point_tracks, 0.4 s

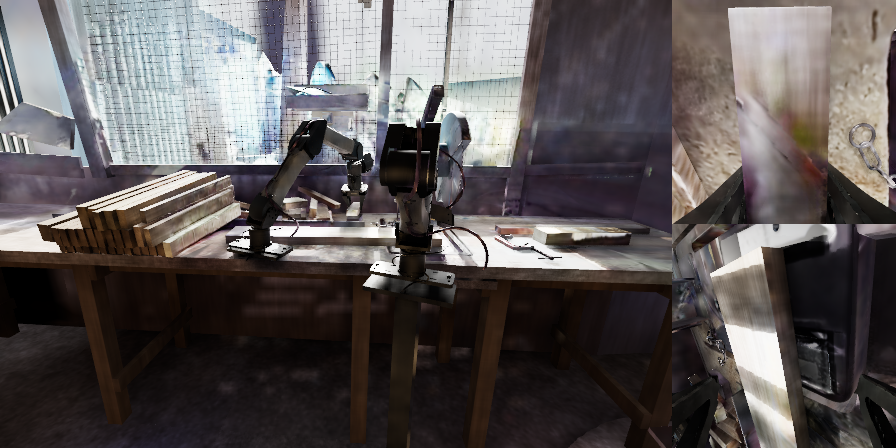R 253 10 985, 16 54 83, -18 84 -51, 90. L 82 -72 1341, 6 89 45, 98 4 -21, 42. Camera 356, 0 -96 -27
0: (420.2, 204.5, 0.885)
1: (418.7, 212.7, 1.012)
2: (416.9, 242.7, 0.957)
10: (354.4, 179.9, 1.287)
11: (362.8, 207.2, 1.335)
12: (348.1, 206.8, 1.348)

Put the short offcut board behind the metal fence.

0: (420.1, 204.4, 0.885)
1: (418.7, 212.7, 1.013)
2: (416.9, 242.7, 0.957)
10: (354.5, 185.8, 1.309)
11: (357.5, 211.9, 1.365)
12: (352.9, 211.7, 1.369)
